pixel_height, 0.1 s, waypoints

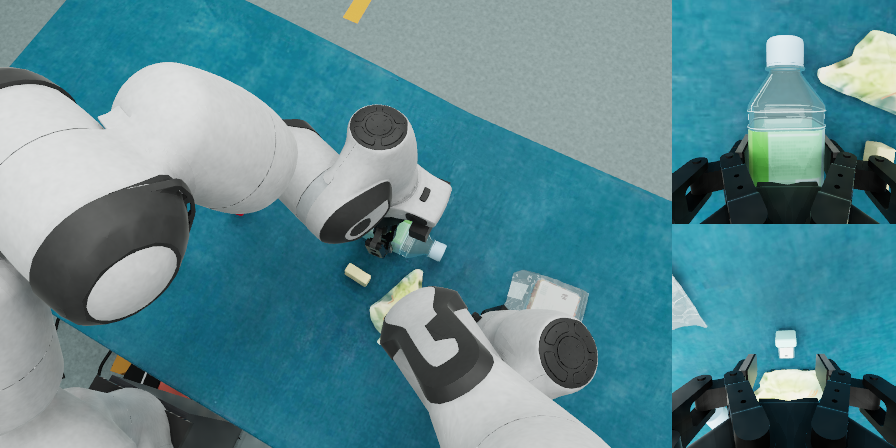R 179 944 145, -16 97 18, -73 1 -68, 53. L 96 987 336, 14 99 -6, -44 1 -90, 55. Camera 1023, 0 94 33, 100 0 0

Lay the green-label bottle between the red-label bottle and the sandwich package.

R448342049500493500501 L394231036500500501530
